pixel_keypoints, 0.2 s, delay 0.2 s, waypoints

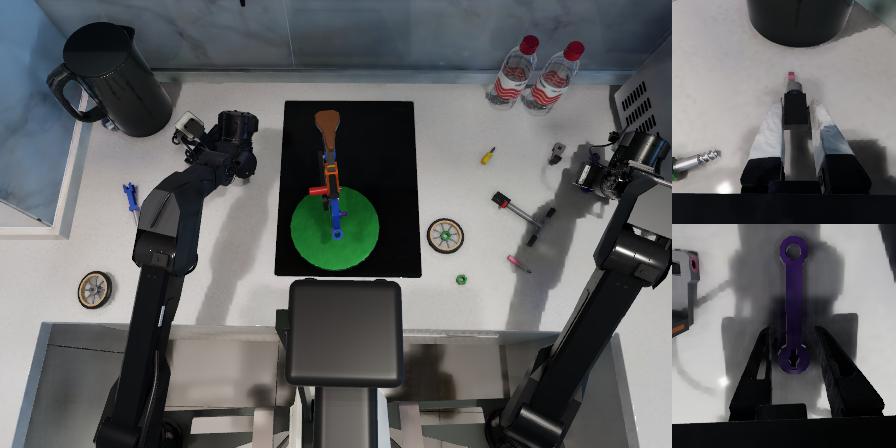R 567 -96 988, 22 -15 96, 92 36 -15, 29. L -324 -181 1001, -71 -32 62, 57 -78 25, 15. Camera 929, -1 -32 -95

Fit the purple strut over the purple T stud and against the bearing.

R773438515740427513765439513 L385397499359374498353384502
